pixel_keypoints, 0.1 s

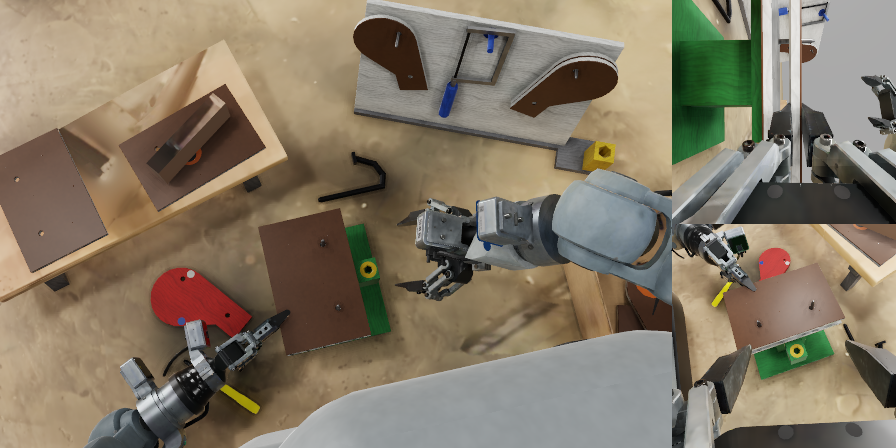R 85 41 925, -62 14 78, 6 -97 23, 80. L -78 137 1050, 78 -61 14, 0 -22 -97, 8. Camera 1191, 0 -23 -97

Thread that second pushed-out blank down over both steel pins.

R633529500562600500565494499 L385711501448634494449638508
